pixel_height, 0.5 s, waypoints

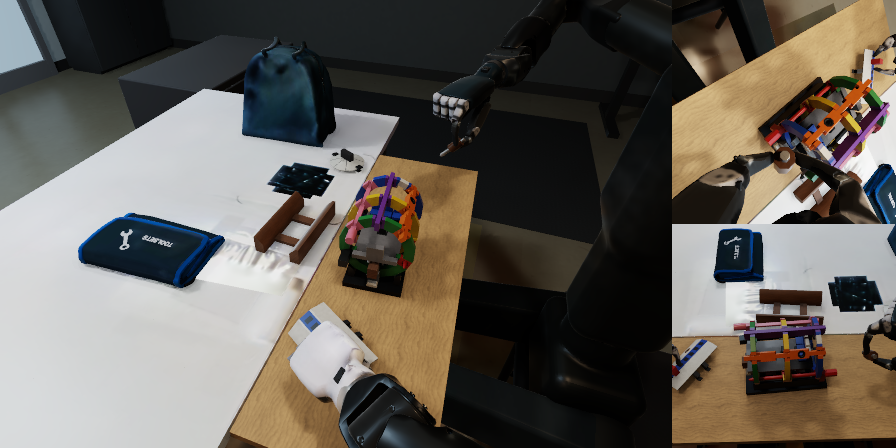R 231 358 675, -27 85 -45, -66 -50 -55, 15, tips 9 94 175, 10 131 186, -6 89 119, -24 94 123, -44 99 121. L 17 535 340, 21 88 42, -67 -18 72, 27, tips -14 100 176, -12 151 179, 3 103 116, 23 104 115, 41 111 118. Camera 570, 0 63 77, 100 0 0

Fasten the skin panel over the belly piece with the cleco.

R458145211500500500485t500500500r500500500 L348353037500500500473t500505499i500492498
